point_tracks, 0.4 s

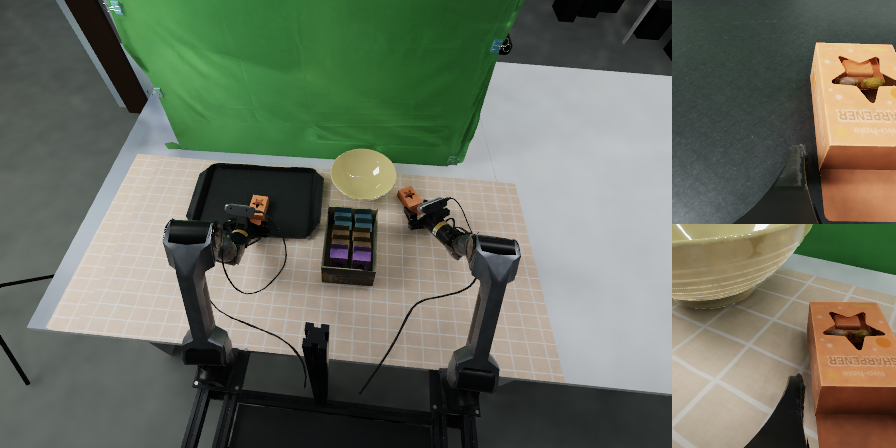R 267 -56 1182, -40 -55 74, 91 -34 24, 68. L -262 -16 1146, 11 -43 90, 99 13 -6, 69. Camera 982, 2 -54 -84
0: (438.7, 227.2, 1.094)
1: (405.1, 211.5, 1.171)
2: (427.7, 202.8, 1.193)
10: (241.5, 236.4, 1.039)
11: (268.1, 221.0, 1.144)
12: (241.1, 217.3, 1.149)

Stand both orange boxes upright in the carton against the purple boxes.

0: (437.6, 226.4, 1.100)
1: (405.6, 210.4, 1.179)
2: (426.0, 202.8, 1.198)
10: (242.2, 234.5, 1.041)
11: (267.2, 218.5, 1.146)
12: (243.0, 215.2, 1.150)
